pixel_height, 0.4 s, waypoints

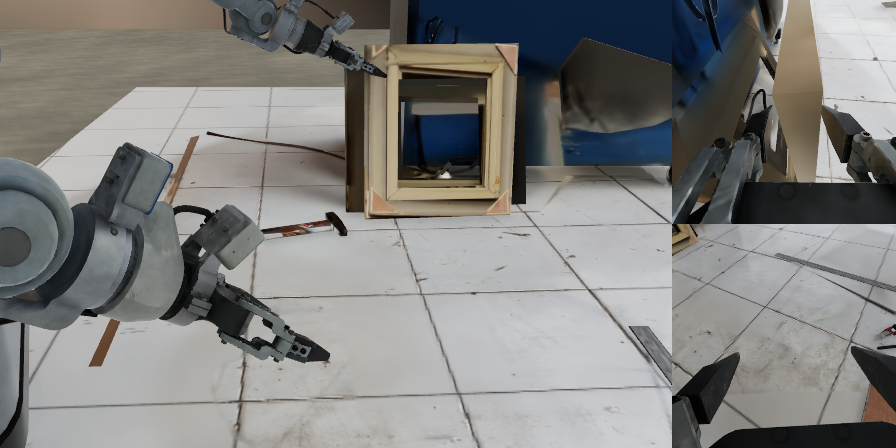R -37 357 608, 66 58 48, 59 0 -81, 101. L 93 282 1569, 89 44 14, 16 -1 -99, 45. Camera 599, 0 37 93, 100 0 0

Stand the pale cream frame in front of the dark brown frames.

R297333242500500500501 L355061342499500500502
